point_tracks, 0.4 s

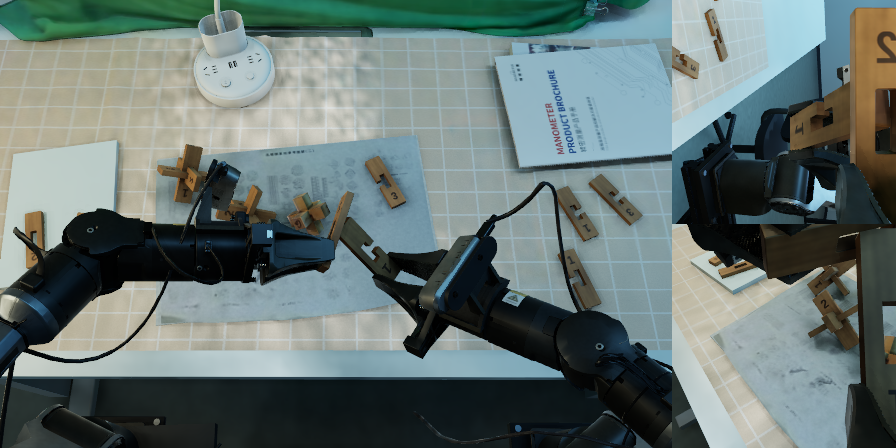R 62 54 665, -77 -28 57, 55 -74 38, 24. L -19 30 628, 96 2 27, 27 -29 -92, 24. Camera 855, 0 -38 -92
0: (490.7, 310.8, 0.597)
1: (381.4, 287.6, 0.657)
2: (401.9, 256.9, 0.674)
10: (201.5, 251.6, 0.596)
11: (323.2, 247.5, 0.608)
12: (313.1, 257.8, 0.649)

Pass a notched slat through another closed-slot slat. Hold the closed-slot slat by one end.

0: (491.3, 303.6, 0.576)
1: (386.8, 285.1, 0.649)
2: (395.1, 270.1, 0.657)
10: (201.7, 250.1, 0.594)
11: (320.9, 248.6, 0.617)
12: (316.5, 253.2, 0.635)
